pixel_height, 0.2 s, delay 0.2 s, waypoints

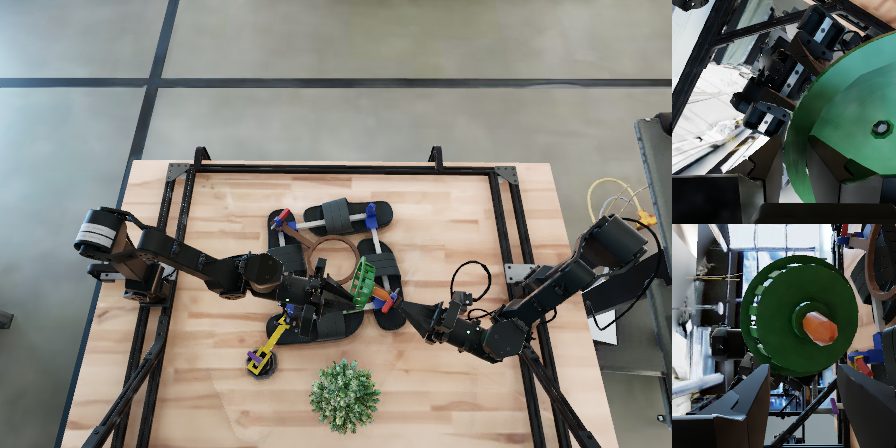R 143 857 214, -90 0 43, 1 100 1, 34. L 31 836 223, 98 7 -20, 13 52 84, 13. Camera 1054, 0 90 43, 100 0 0

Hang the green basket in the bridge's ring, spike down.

R405309197500501500502 L346288193518499560487
